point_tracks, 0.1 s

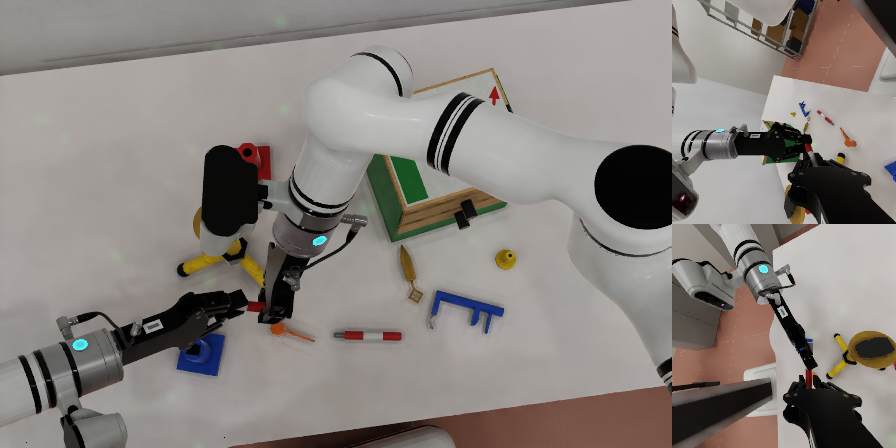R -76 91 772, -30 58 76, -5 -81 59, 20. L -113 90 766, 81 -27 52, -30 58 76, 12. Camera 935, 0 -26 -97
0: (295.0, 246.0, 0.680)
1: (268.0, 320.9, 0.760)
2: (268.2, 289.5, 0.784)
10: (130.7, 343.7, 0.703)
11: (231.8, 311.4, 0.778)
12: (237.1, 297.2, 0.754)

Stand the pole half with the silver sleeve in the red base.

0: (296.5, 243.1, 0.677)
1: (269.1, 319.0, 0.756)
2: (269.3, 286.8, 0.780)
10: (130.7, 343.7, 0.703)
11: (232.8, 308.8, 0.774)
12: (236.1, 300.0, 0.758)
